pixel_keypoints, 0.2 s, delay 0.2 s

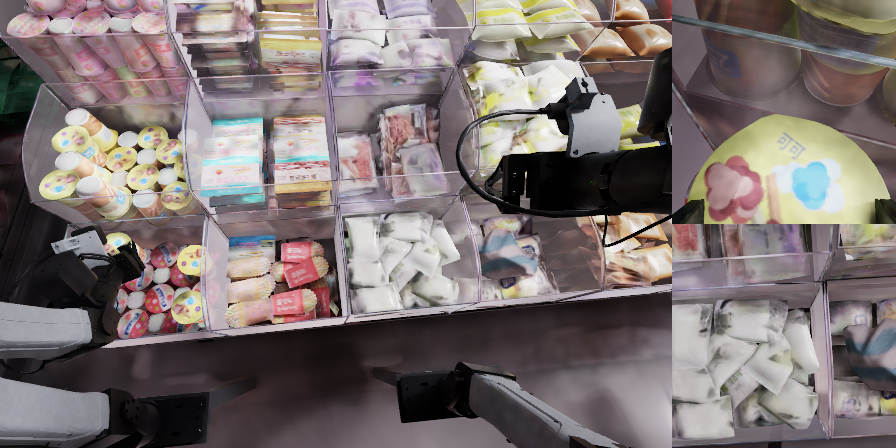R 258 -53 415, -8 -10 99, 100 -4 8, 98. L -484 59 676, -36 -48 80, 91 -36 19, 61. Camera 705, 4 -40 -92

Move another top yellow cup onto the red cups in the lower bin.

R776437500648443500731439500 L278592541308536537276552541
